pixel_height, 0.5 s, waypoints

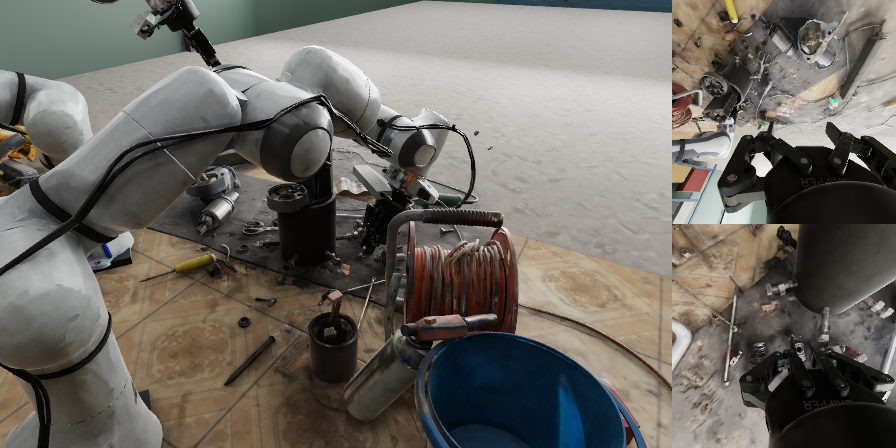R 74 622 891, -42 89 -16, -35 1 94, 22. L -287 250 1101, 42 89 18, -43 3 90, 88. Camera 639, 0 53 85, 100 0 0

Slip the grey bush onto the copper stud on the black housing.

R368246018500500501478
